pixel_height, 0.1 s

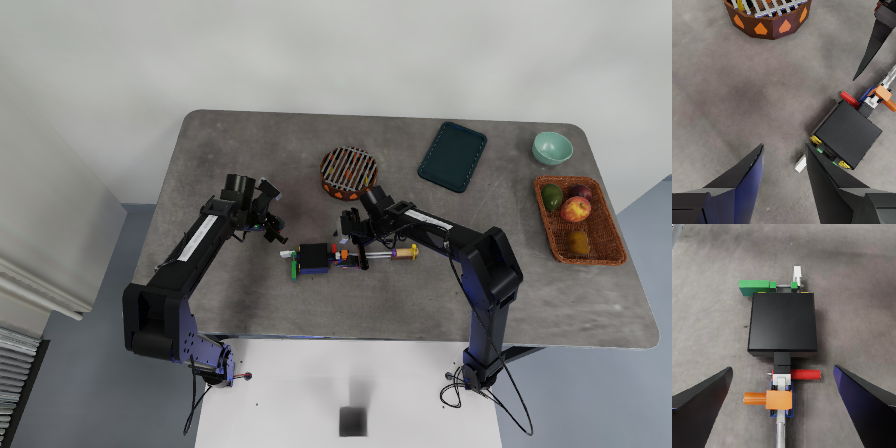R 25 911 435, -63 77 -7, -9 2 100, 87. L -136 840 476, 39 83 40, 72 -1 -69, 32. Camera 979, 2 87 49, 100 -2 0

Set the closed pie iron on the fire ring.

R332253055500500501501 L266225141497490502501
